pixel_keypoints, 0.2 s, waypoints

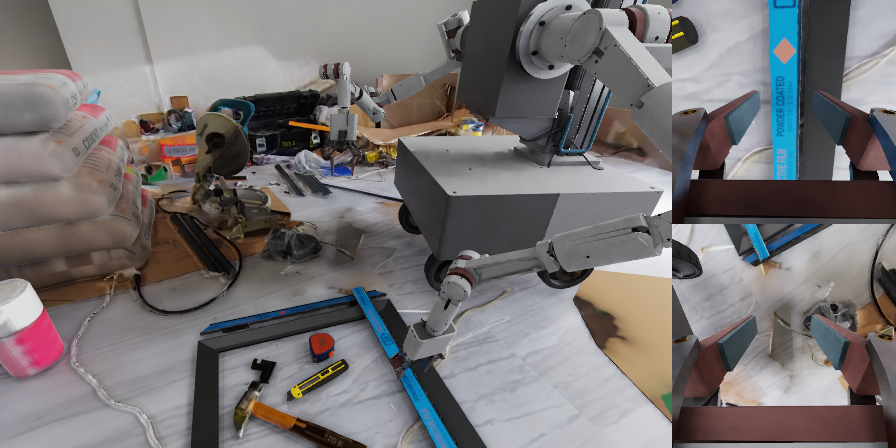R 22 -171 1111, -1 95 31, -99 -5 11, 60. L 175 341 770, -9 73 67, 95 -13 27, 57. Camera 733, 0 -87 -49

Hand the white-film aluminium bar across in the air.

R507369500520425500494424501 L589673488592705491558719486
